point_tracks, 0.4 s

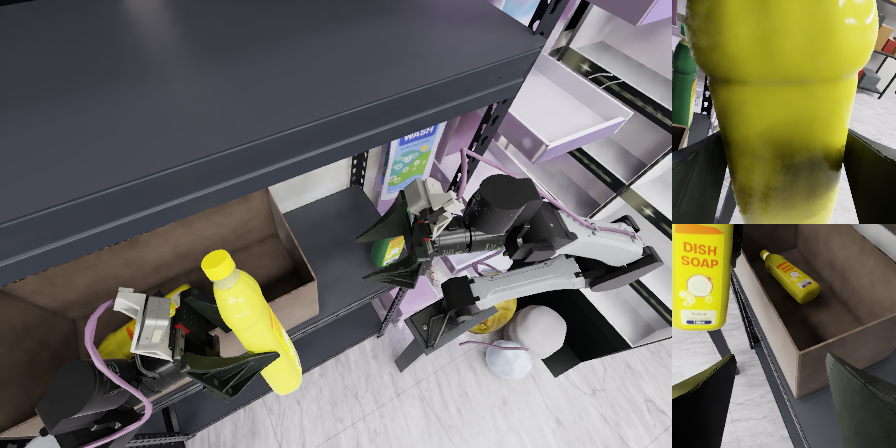R 49 52 505, -99 12 1, -9 -83 55, 68. L -105 153 455, 88 -48 3, 33 55 -76, 79. Camera 800, 0 -55 -84
0: (442.0, 247.8, 0.503)
1: (370.9, 282.0, 0.481)
2: (363.1, 233.1, 0.529)
10: (188.6, 371.7, 0.452)
11: (268.6, 361.0, 0.417)
12: (258.0, 304.7, 0.493)

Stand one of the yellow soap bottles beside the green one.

0: (434.5, 244.0, 0.453)
1: (360.2, 293.7, 0.441)
2: (347.5, 239.1, 0.487)
10: (209.0, 387.1, 0.471)
11: (285.8, 372.5, 0.450)
12: (277.1, 334.4, 0.486)
